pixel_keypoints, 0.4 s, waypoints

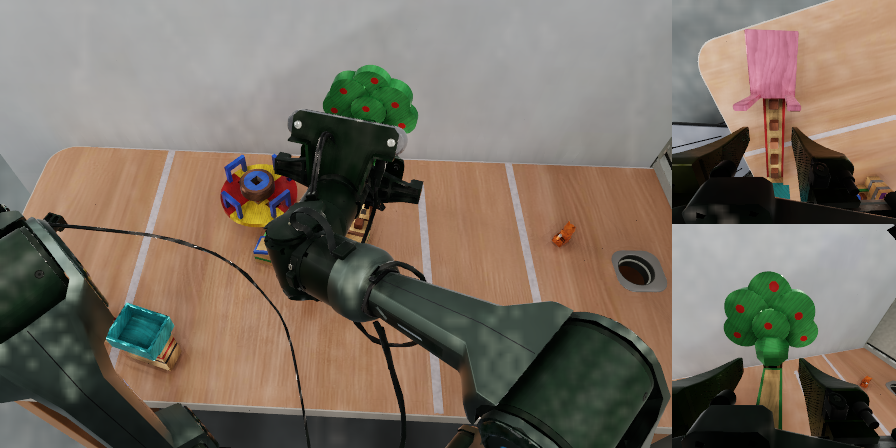R 31 -91 658, 26 -54 80, 96 22 -17, 67. L -386 98 702, 0 59 81, 32 -77 56, 53. Camera 712, 0 -58 -81

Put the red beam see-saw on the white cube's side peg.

R500462500490379501562401499 L178561553239594546204666545
